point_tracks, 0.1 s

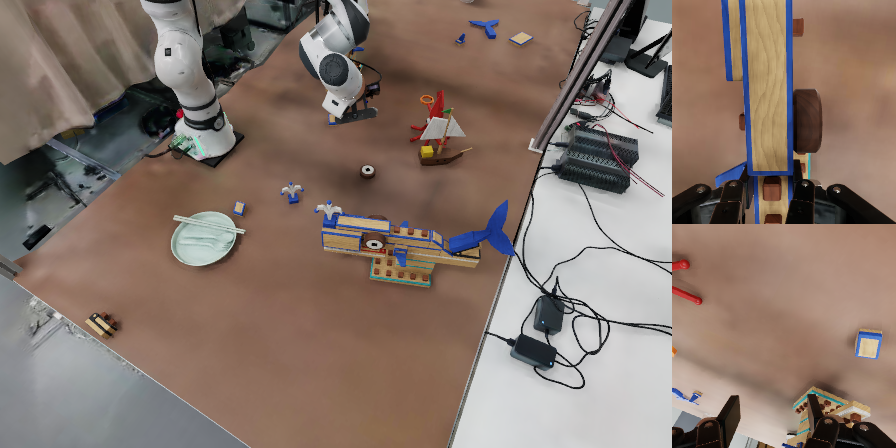R 81 -404 1177, 24 -15 96, -96 13 26, 60. L 34 -673 1342, -2 56 83, -94 -28 17, 32. Camera 901, -1 -57 -82
0: (354.0, 89.8, 1.062)
1: (373.6, 94.6, 1.166)
2: (349.2, 100.2, 1.187)
10: (346.7, 4.4, 1.243)
11: (338.6, 37.8, 1.347)
12: (352.2, 40.6, 1.338)

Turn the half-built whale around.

0: (353.2, 87.8, 1.046)
1: (372.5, 92.7, 1.152)
2: (348.5, 102.0, 1.172)
10: (345.7, -2.4, 1.236)
11: (342.8, 32.6, 1.337)
12: (347.9, 33.9, 1.332)
